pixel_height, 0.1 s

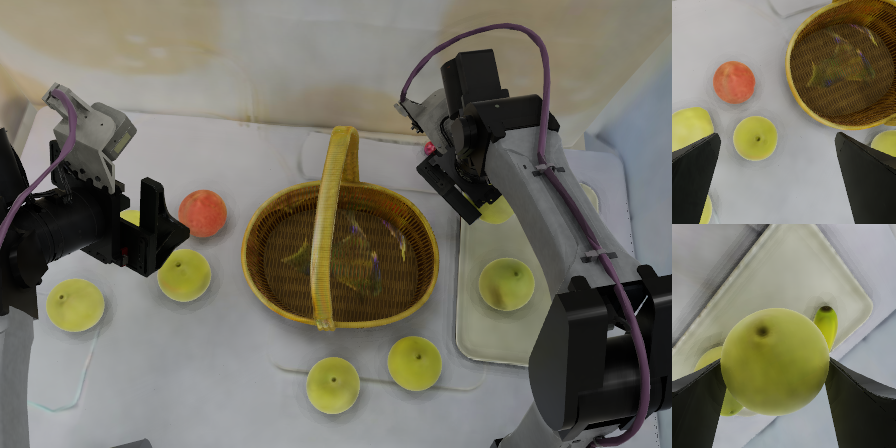R 228 740 372, 19 93 30, 73 -34 59, 70. L -196 618 280, 50 58 64, 85 -19 -50, 87. Camera 864, 2 92 40, 100 -2 0

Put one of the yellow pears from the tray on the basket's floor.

R464195147521511521485 L151215245500500500501
